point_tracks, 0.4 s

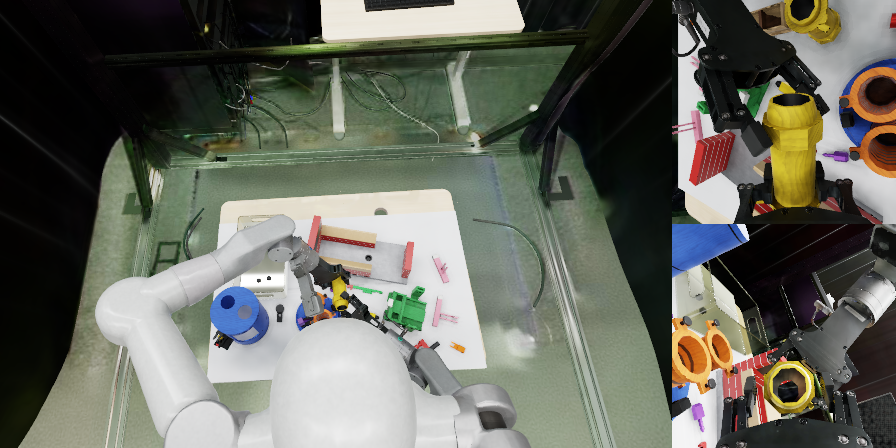R 20 211 1077, -76 -58 28, 21 -64 -74, 60. L 7 163 1114, 53 49 69, -84 41 36, 37. Camera 1229, -2 -43 -90
0: (379.2, 332.7, 1.043)
1: (340.2, 310.4, 1.107)
2: (347.0, 295.5, 1.047)
10: (313.7, 264.5, 1.032)
11: (330.0, 286.6, 1.125)
12: (347.4, 279.1, 1.104)

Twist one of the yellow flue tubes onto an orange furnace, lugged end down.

0: (376.5, 330.3, 1.045)
1: (337.8, 308.2, 1.109)
2: (344.4, 293.2, 1.050)
10: (313.7, 264.6, 1.032)
11: (335.5, 284.2, 1.118)
12: (341.6, 281.6, 1.111)
